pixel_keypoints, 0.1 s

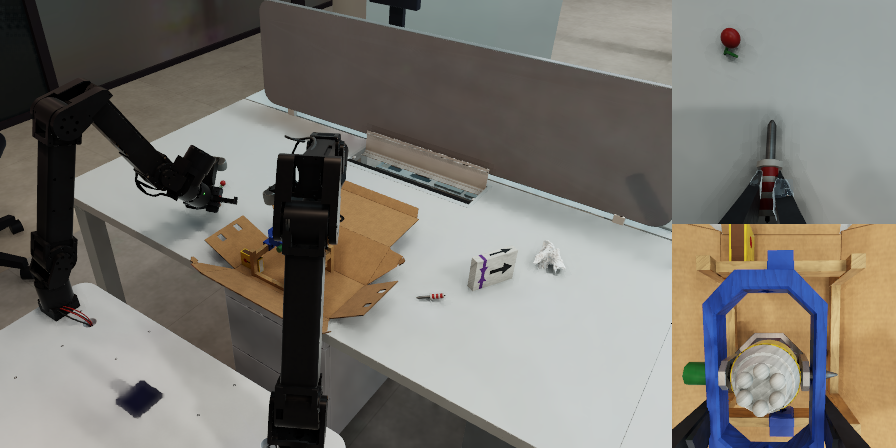R -69 35 1221, -32 63 71, 59 -46 67, 60. L -294 -48 1488, 22 19 96, 95 17 -25, 9. Camera 833, 0 -82 -57

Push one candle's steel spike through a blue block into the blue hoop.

R482472508454543511476517505 L358454500383472501375470499
